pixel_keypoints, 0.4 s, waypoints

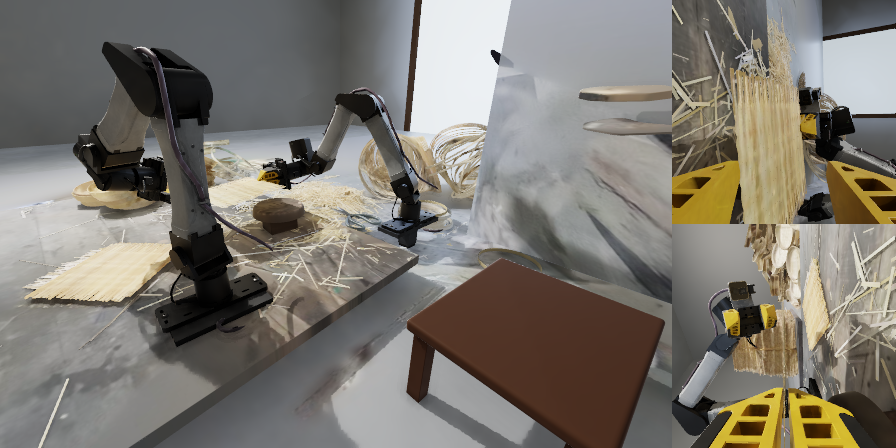R -242 -142 963, -76 34 -55, 10 90 42, 2. L -417 -116 790, 33 -10 94, 25 -95 -19, 52. Camera 458, 0 -92 -40

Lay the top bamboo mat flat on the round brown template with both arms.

R459413496428422492429428488 L307443527350422519349457521
